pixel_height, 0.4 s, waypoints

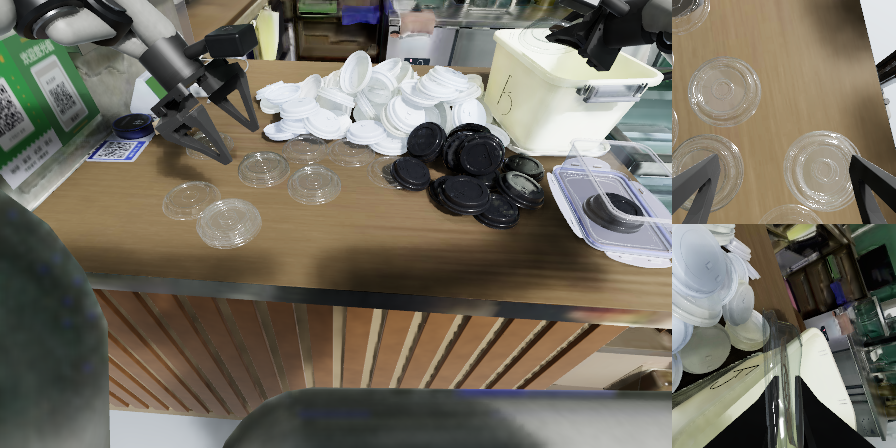R 354 166 590, -37 37 85, 36 -79 50, 10. L -132 244 399, 55 82 -15, -24 -1 -97, 83. Base. Camera 373, 0 72 70, 100 -1 0

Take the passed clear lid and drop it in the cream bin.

R581031203485526508498 L205178088504501507499 B500500500
